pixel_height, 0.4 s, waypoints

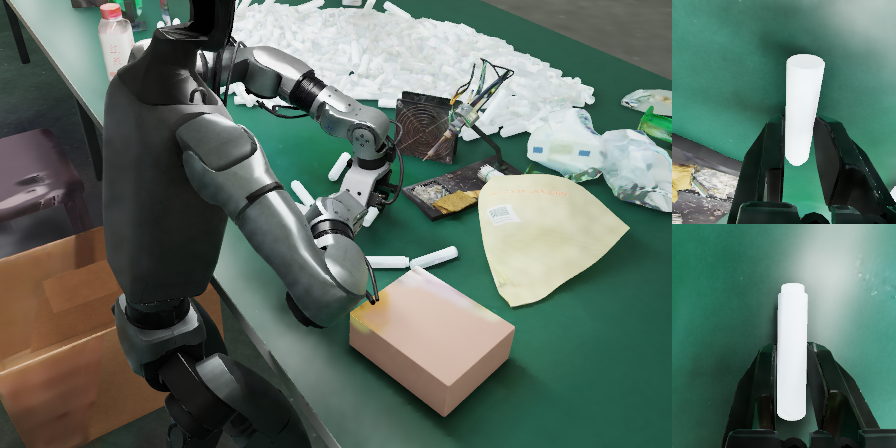R -52 679 742, -36 89 28, 62 1 78, 17. L 67 676 919, 8 99 15, -90 0 44, 17. Camera 693, 0 61 79, 100 0 0

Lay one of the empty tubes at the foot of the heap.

R300256055500500501492 L374188055500500501493
